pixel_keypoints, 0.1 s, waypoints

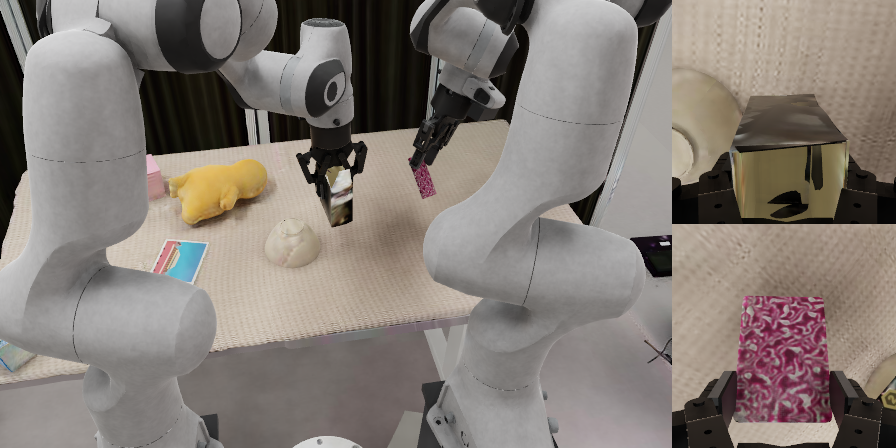R 178 -132 1247, -37 82 44, -54 20 -82, 54. L -3 -72 1208, 5 79 61, 96 -21 19, 44. Camera 870, 0 -75 -66

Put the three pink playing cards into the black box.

R612323501595401502578407499 L498390534518461532484469535
